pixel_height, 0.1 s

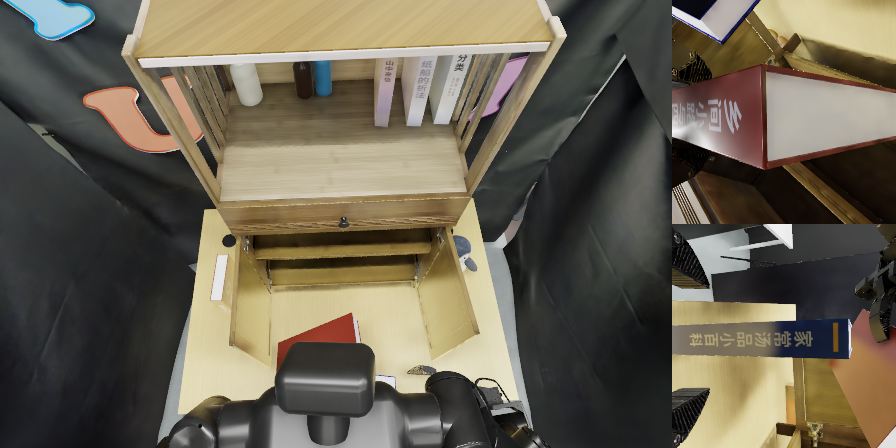R 196 1300 66, -97 24 10, 10 0 99, 86. L -69 1104 98, 54 15 83, -44 -79 43, 38. Camera 1427, -2 90 44, 100 2 0

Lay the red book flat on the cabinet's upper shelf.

R407389127500500500499 L328360338513506500462
